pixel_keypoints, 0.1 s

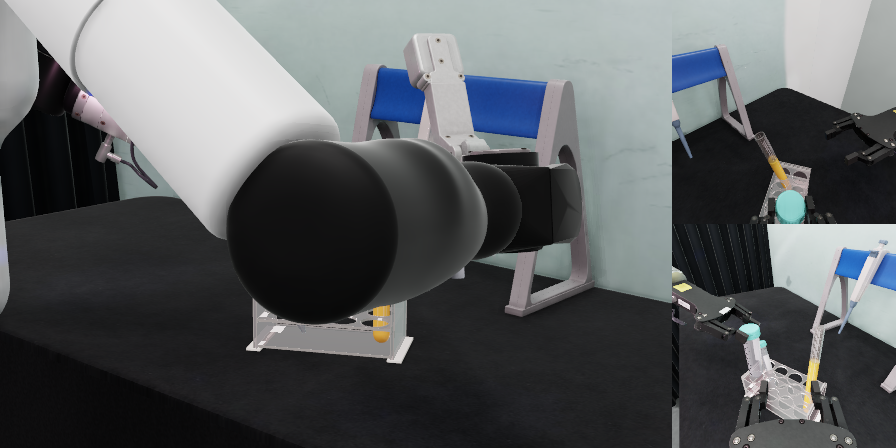R 39 -20 1084, -34 -1 94, 94 -7 34, 48. L -61 -46 1164, 90 42 14, 4 22 -97, 34. Camera 410, 1 -97 -23

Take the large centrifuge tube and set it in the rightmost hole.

R583456513498455510557448510 L360325491467404496466393487
